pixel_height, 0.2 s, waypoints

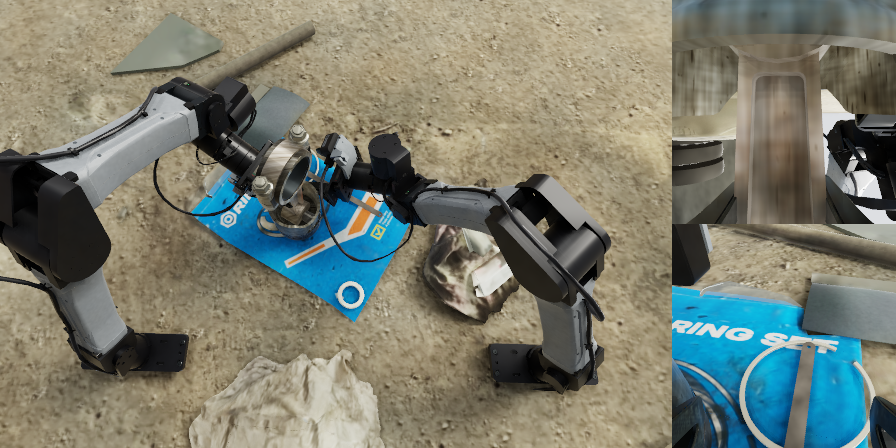R -49 649 322, -90 31 32, 34 1 94, 82. L -87 568 228, 77 44 -46, 51 0 86, 34. Camera 725, -1 96 29, 100 1 0

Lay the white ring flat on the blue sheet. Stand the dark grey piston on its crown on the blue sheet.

R315174065498494499501 L290196154500499502532
